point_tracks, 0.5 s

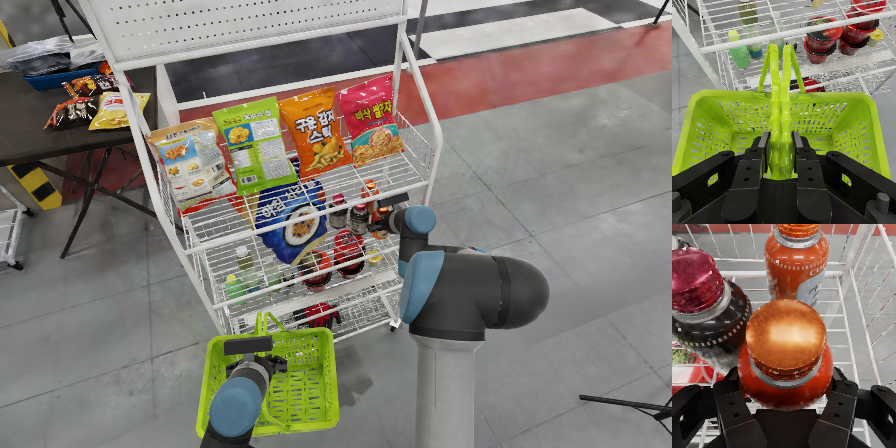R 150 -1 1240, -24 4 97, 93 -27 24, 62. L -172 315 871, -5 9 99, 99 -8 6, 19. Camera 1634, 0 -66 -76
0: (395.9, 222.0, 1.124)
1: (370.2, 227.1, 1.230)
2: (392.6, 220.3, 1.250)
10: (253.0, 375.7, 0.752)
11: (270.4, 358.8, 0.872)
12: (253.4, 360.5, 0.870)

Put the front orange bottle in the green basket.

0: (399.0, 223.2, 1.103)
1: (378.1, 226.6, 1.214)
2: (389.9, 223.0, 1.224)
10: (253.0, 375.8, 0.752)
11: (266.2, 359.3, 0.872)
12: (257.4, 360.2, 0.870)
